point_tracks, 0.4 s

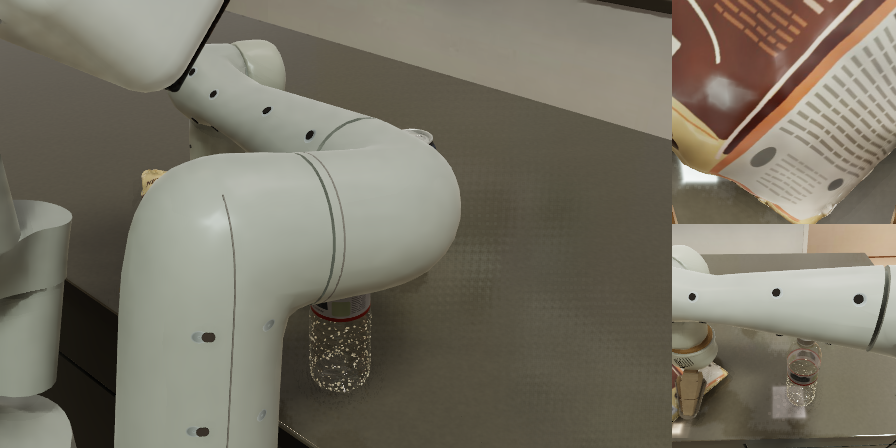R -146 66 1024, -13 79 59, 66 -38 65, 164. Camera 575, 0 -87 -50
0: (225.5, 198.8, 0.952)
1: (162.5, 308.3, 0.964)
2: (272.6, 247.0, 1.083)

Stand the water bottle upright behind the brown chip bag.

0: (251.2, 162.4, 0.867)
1: (175.9, 273.0, 0.891)
2: (292.4, 213.9, 1.001)
